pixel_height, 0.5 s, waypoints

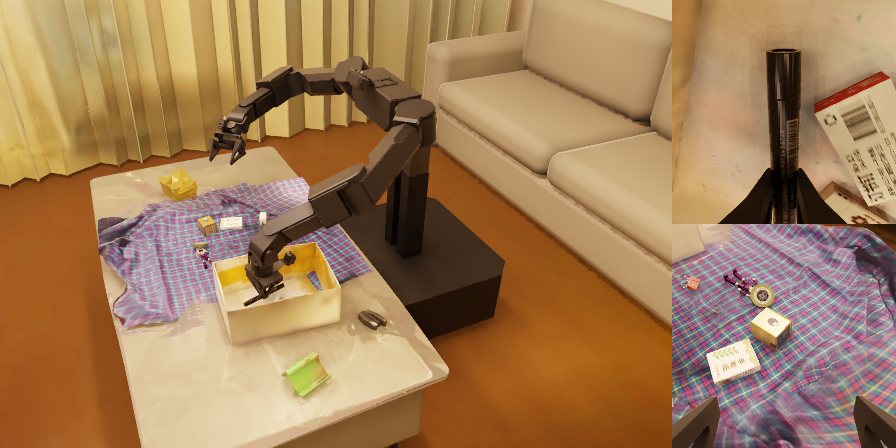R -393 1017 1879, -29 50 -81, -94 0 34, 76. L -207 1168 1354, -6 99 8, 64 10 -76, 13. Base. Camera 1200, 0 56 83, 100 0 0

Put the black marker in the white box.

R222160183500500500501 L263295028500501501514 B500500500
